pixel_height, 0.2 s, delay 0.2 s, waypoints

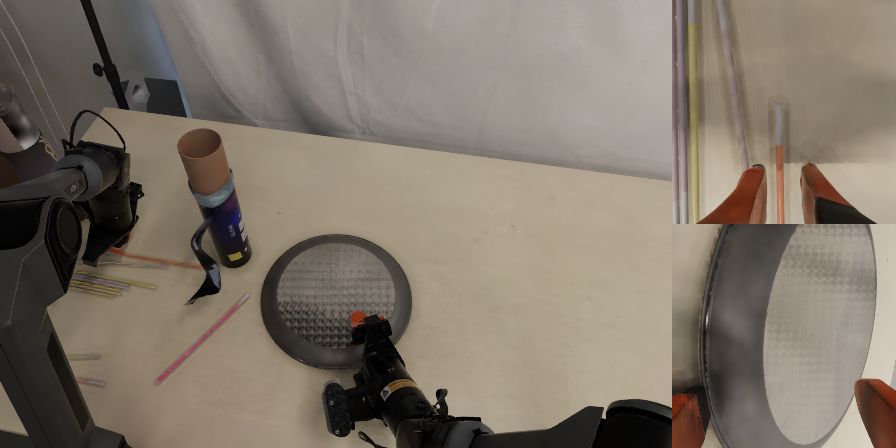R 42 682 275, -27 60 75, -18 -80 57, 79. L -389 688 470, -27 96 5, 20 1 98, 15. Camera 725, 0 80 60, 100 0 0

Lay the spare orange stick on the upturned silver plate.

R371348045481515510501 L118243037500500500499
